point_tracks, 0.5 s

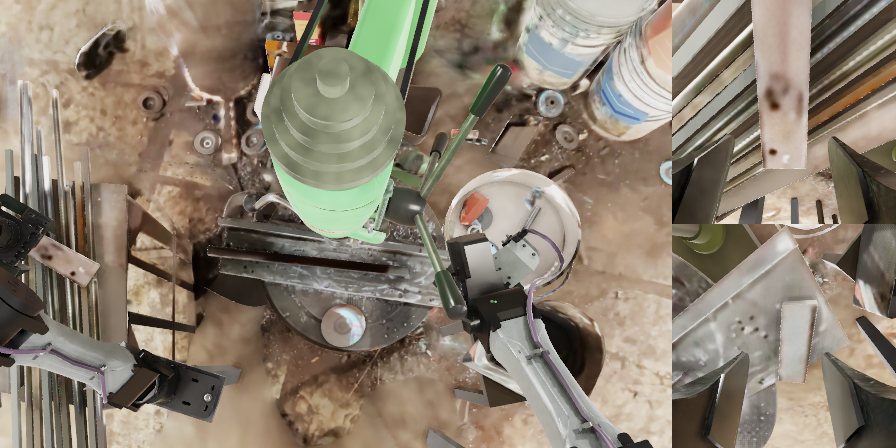R 228 120 921, 24 -12 96, 72 69 -9, 59. L -587 48 998, -29 10 95, 49 -84 23, 75. Camera 965, 0 -26 -96
0: (462.4, 309.2, 0.805)
1: (446.1, 275.0, 0.924)
2: (478.6, 305.8, 0.917)
10: (16.8, 244.7, 0.884)
11: (50.6, 227.8, 1.010)
12: (20.2, 269.4, 0.987)

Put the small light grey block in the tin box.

0: (461.4, 308.7, 0.822)
1: (446.4, 278.1, 0.942)
2: (478.1, 308.2, 0.932)
10: (16.8, 244.7, 0.884)
11: (50.9, 227.7, 1.010)
12: (20.2, 269.7, 0.987)
